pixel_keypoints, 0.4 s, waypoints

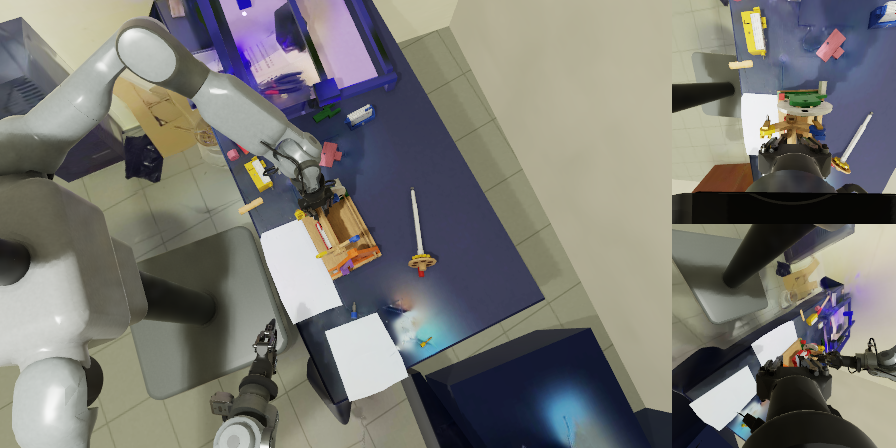R -148 246 1061, 7 -48 88, -3 -88 -48, 32. L -39 -17 1227, 12 45 88, 89 -44 10, 21. Camera 1344, 0 -25 -97

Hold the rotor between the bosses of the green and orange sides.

R427710500439668502437639498 L483456508493487506486492508
